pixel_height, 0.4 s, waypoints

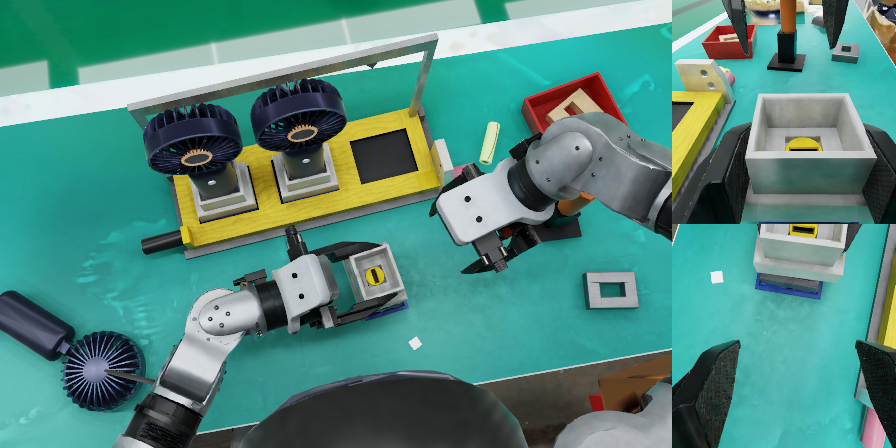R 122 640 147, -50 83 -25, -45 0 90, 63. L 46 660 116, 93 19 31, 32 1 -95, 49. Camera 731, 0 97 25, 100 0 0

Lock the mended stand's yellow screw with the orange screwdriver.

R450240093500500503501 L385277066500501499459
